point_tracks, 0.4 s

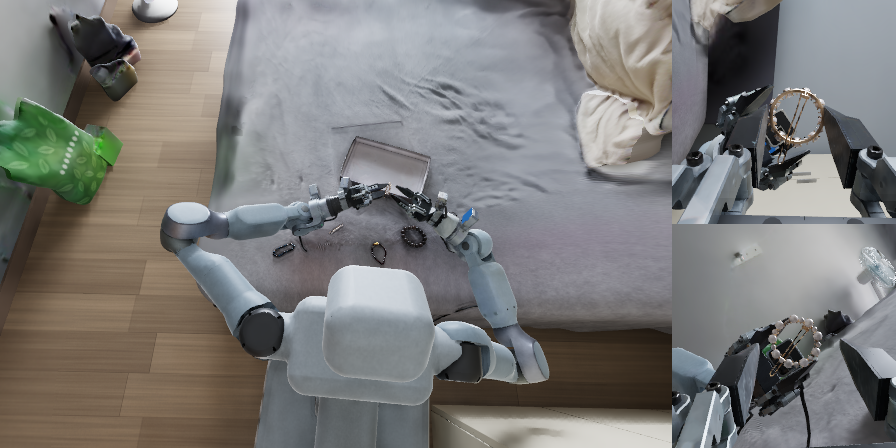R 188 -99 1048, -83 -55 2, 39 -57 73, 55. L 156 -110 1053, 95 -29 -12, -24 -41 -88, 36. Camera 1149, 1 -35 -94
0: (428.8, 213.4, 1.046)
1: (393.3, 198.3, 1.021)
2: (399.6, 186.3, 1.076)
10: (349.3, 200.2, 1.068)
11: (384.8, 184.0, 1.029)
12: (386.9, 193.1, 1.078)

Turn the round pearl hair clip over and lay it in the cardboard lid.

0: (428.7, 212.8, 1.048)
1: (393.3, 197.6, 1.023)
2: (399.4, 185.8, 1.077)
10: (350.2, 199.7, 1.067)
11: (385.7, 183.3, 1.027)
12: (387.9, 191.7, 1.073)
